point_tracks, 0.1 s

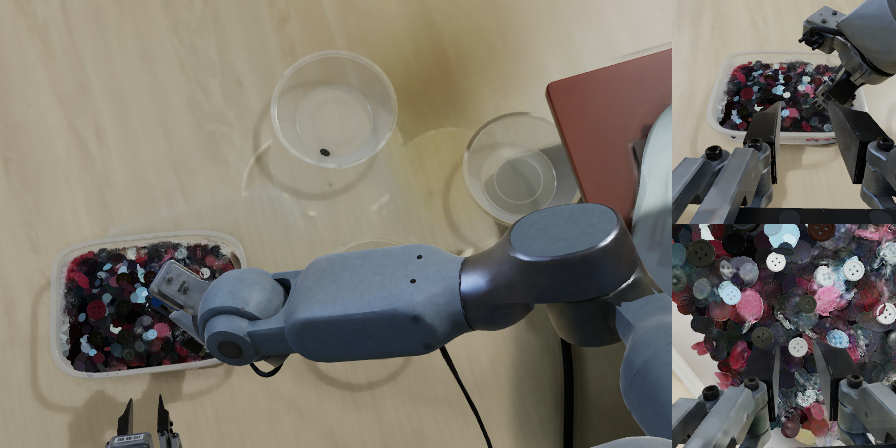R -185 122 1398, -30 9 95, 49 -84 24, 23. L -209 199 1187, -10 -63 77, 99 -13 3, 31. Camera 1428, 0 -27 -96
0: (210.7, 317.3, 1.284)
1: (184.4, 332.4, 1.393)
2: (201.8, 304.0, 1.403)
10: (142.2, 494.8, 1.095)
11: (169.0, 402.1, 1.188)
12: (122.9, 408.5, 1.187)

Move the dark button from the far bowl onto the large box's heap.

0: (213.0, 311.5, 1.268)
1: (186.4, 327.5, 1.377)
2: (204.2, 298.6, 1.387)
10: (142.1, 494.8, 1.095)
11: (168.6, 402.1, 1.188)
12: (123.2, 408.3, 1.187)
